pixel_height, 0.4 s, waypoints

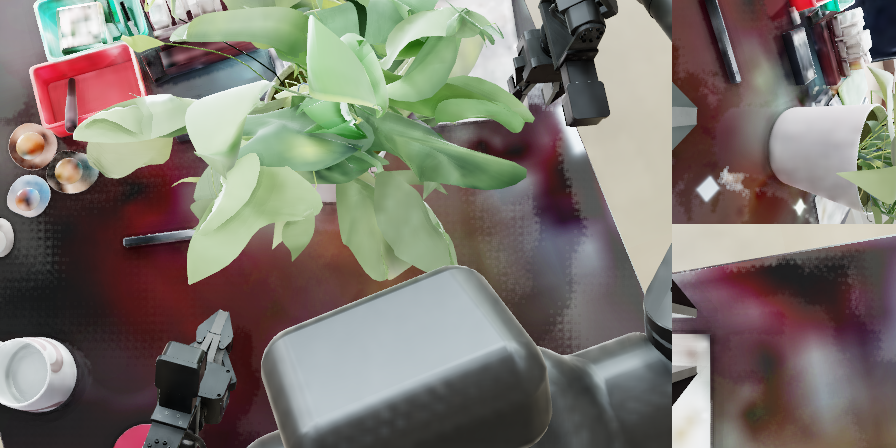R 276 1108 419, -5 98 -18, -99 -7 -12, 35. L -144 1041 89, 21 57 79, 97 0 -26, 0. Camera 1153, 0 98 21, 100 0 0

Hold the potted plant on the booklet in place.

R578110101500500501499 L220326111
